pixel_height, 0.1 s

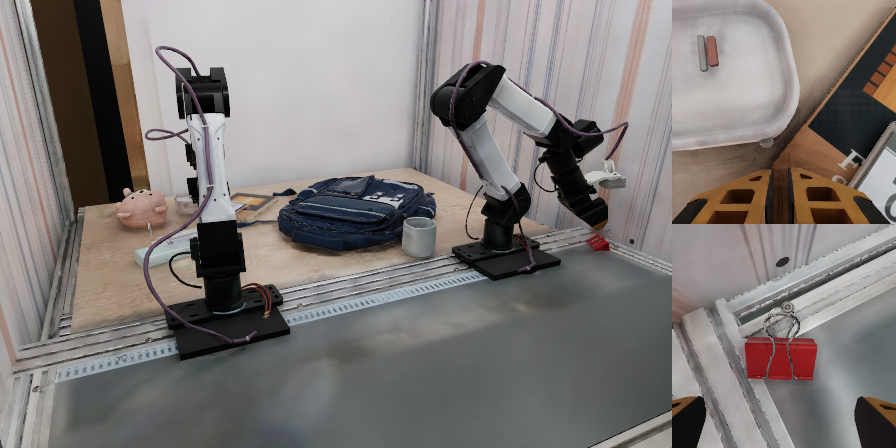R 582 391 1035, 53 84 -5, -6 -2 -100, 75. L -351 422 1250, -23 76 61, 93 -1 35, 5. Camera 457, 0 36 93, 100 0 0

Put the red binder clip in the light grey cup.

R601218072500504491501 L208203037500500500499
